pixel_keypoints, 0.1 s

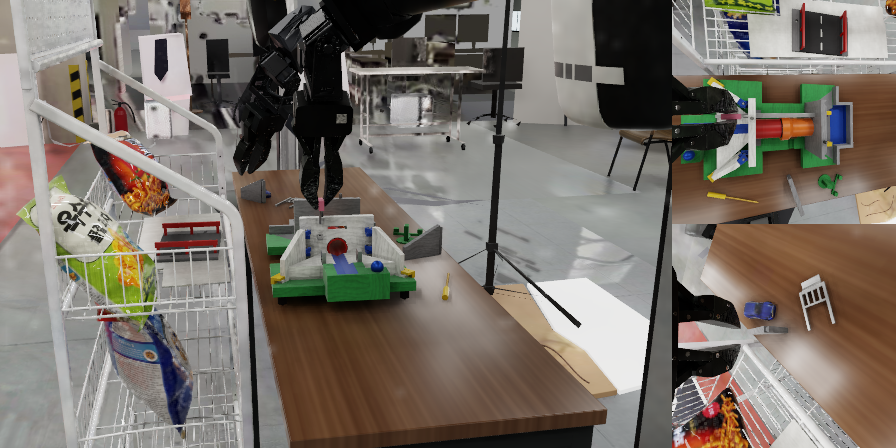R -202 -122 1627, -35 76 55, -67 20 -71, 22. L -23 -37 1090, -4 83 55, 99 -3 12, 7. Camera 438, 0 -96 -29

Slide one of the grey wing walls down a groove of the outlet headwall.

R426356504416419503404422506 L487362502491469501478469502
